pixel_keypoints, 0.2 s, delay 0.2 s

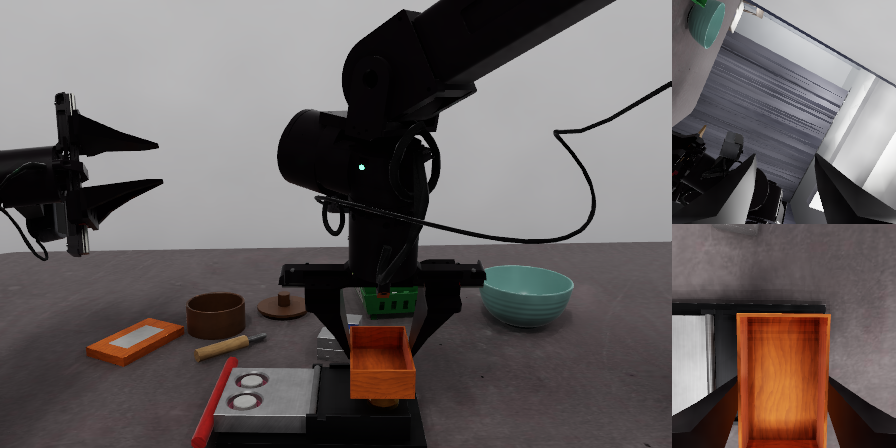R 40 111 530, 1 88 47, 100 0 -2, 54. L -194 -62 608, 96 -13 23, -18 -96 22, 38. Camera 307, 0 -97 -23

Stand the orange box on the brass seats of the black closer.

R546524504509694505577694505 L191438504314384500318472509
